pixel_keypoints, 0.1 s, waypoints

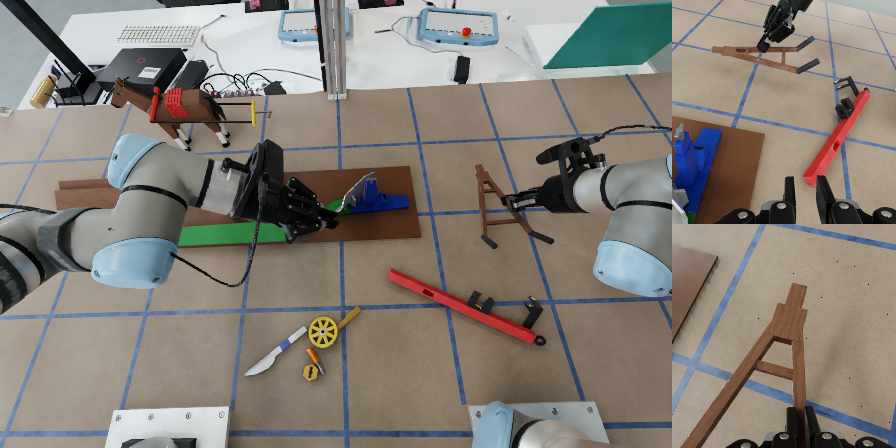R 402 -56 657, -19 0 98, 93 -32 18, 9. L -11 -9 525, 84 24 49, 11 81 -58, 19. Camera 696, -5 -41 -91

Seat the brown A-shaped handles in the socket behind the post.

R721455500668466501675462499 L470400392532457401528434411
